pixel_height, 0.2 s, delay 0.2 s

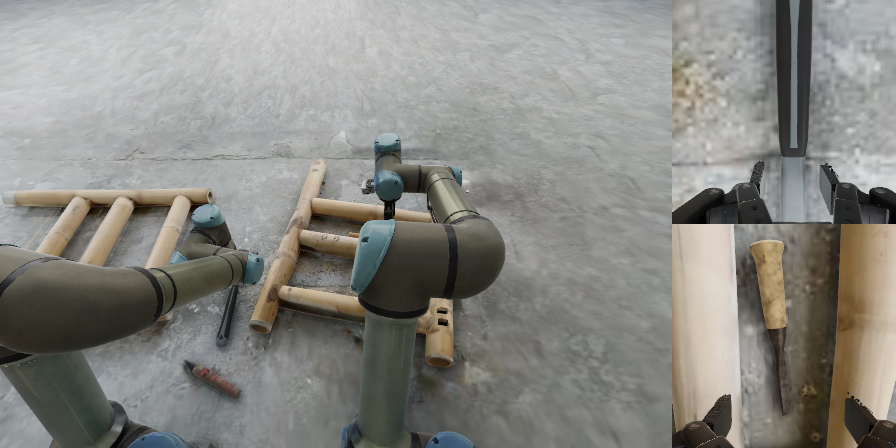R 180 824 752, 14 99 -3, 20 0 98, 88. L -345 916 574, 0 100 0, -100 0 1, 48. Camera 935, -1 75 67, 100 1 0

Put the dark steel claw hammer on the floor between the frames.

R391220112500500500500 L236280020499500500504
